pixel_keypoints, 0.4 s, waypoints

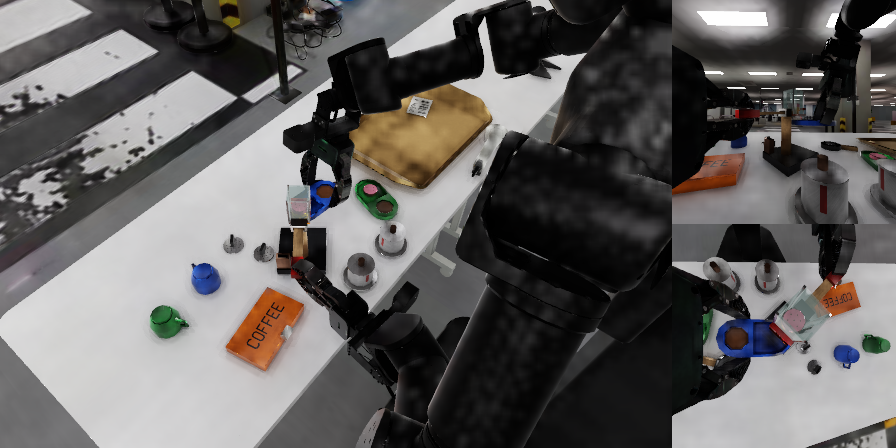R -33 -64 1086, -18 75 64, -69 -56 46, 72. L -69 92 930, -69 -58 43, -1 61 80, 16. Camera 918, 0 -62 -79

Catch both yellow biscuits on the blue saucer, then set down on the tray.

R495392498492466507477449489 L508629500466576498465563503
